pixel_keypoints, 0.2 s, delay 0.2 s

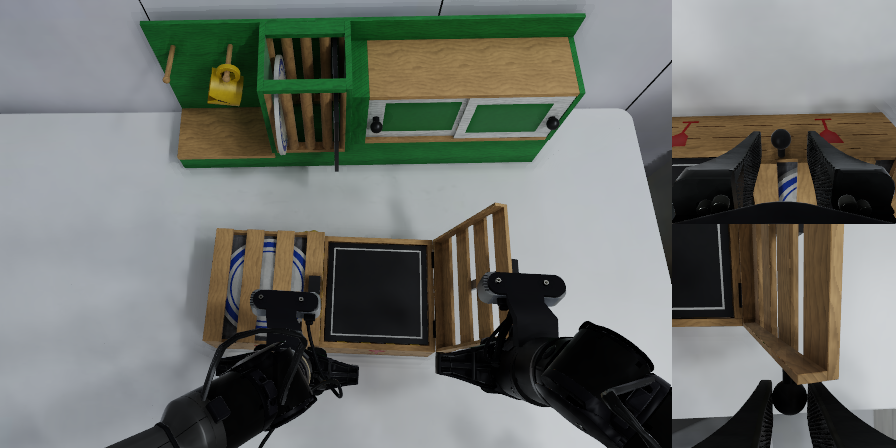R 182 154 591, -1 18 98, 100 5 0, 18. L -56 183 680, 0 18 98, -100 -6 1, 35. Camera 799, 0 -35 -94

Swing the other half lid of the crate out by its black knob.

R740730656686714627712715626 L453716543447701536479704536
